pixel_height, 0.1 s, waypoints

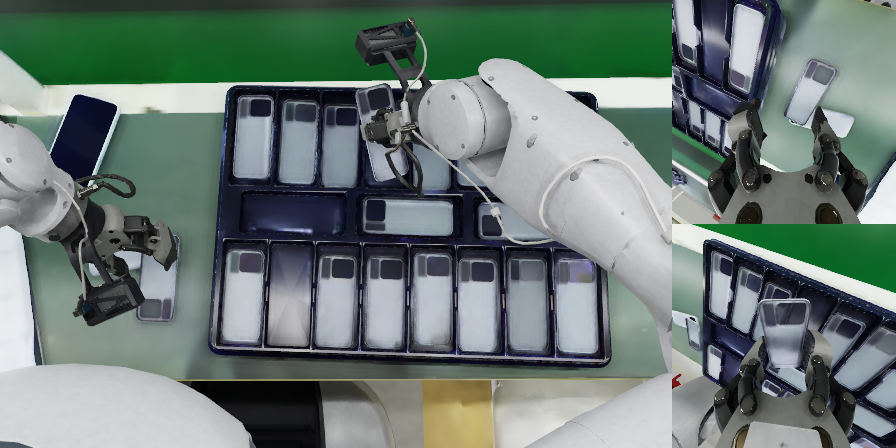R 45 790 293, -38 88 28, 89 27 35, 53. L -276 804 110, 37 90 -24, -90 28 -35, 65. Camera 900, -3 98 19, 100 3 0

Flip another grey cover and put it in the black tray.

R387124104490511490489 L146268091511511511501
